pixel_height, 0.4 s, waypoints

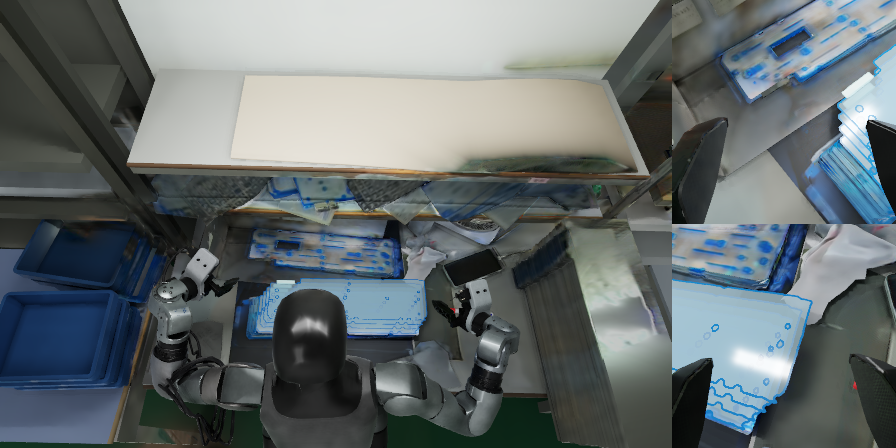R 285 934 315, -43 61 67, 90 31 29, 68. L -250 890 370, 48 61 63, 76 6 -65, 70. Camera 1084, 1 87 49, 100 -2 0

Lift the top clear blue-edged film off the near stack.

R447295129492504517495 L239261208502525506495
